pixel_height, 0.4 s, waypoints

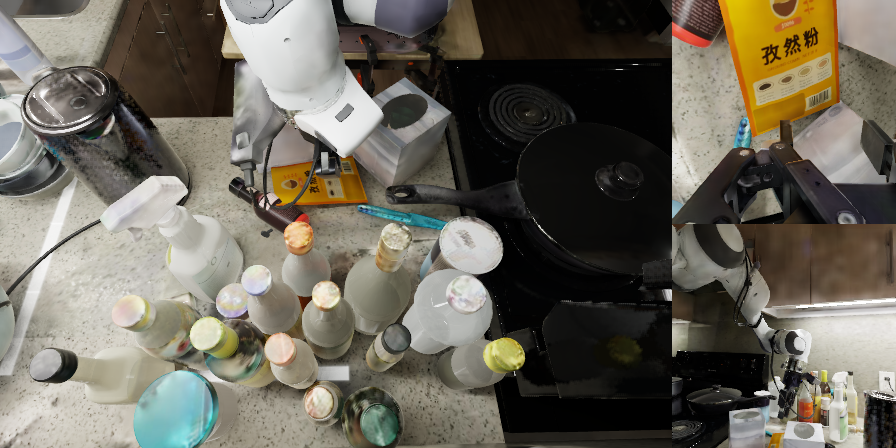R -1 474 367, 15 95 27, -2 -27 96, 55. Camera 592, 0 90 45, 100 0 0

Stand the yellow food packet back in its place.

R329190062518492505501
